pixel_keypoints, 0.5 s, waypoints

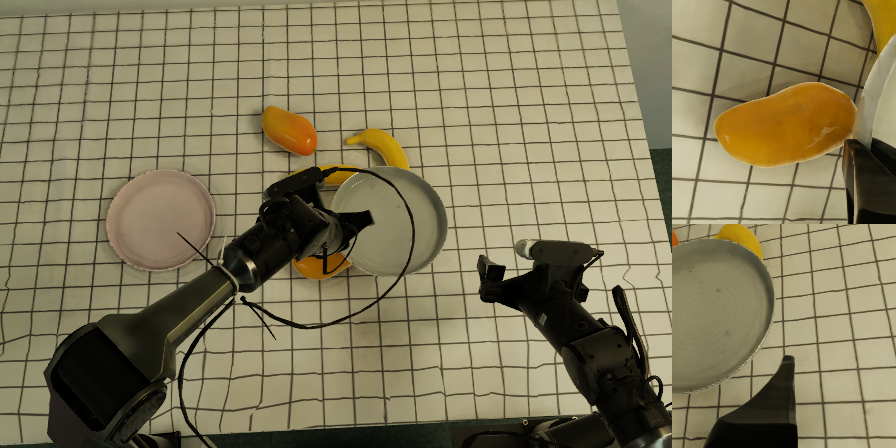R 246 58 834, -17 -40 90, 98 5 20, 78. L -1 21 904, 21 8 98, 92 -35 -17, 3. Camera 972, 0 -33 -94

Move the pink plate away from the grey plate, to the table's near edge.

R610484522551460526600461525 L363495489401501492390508491
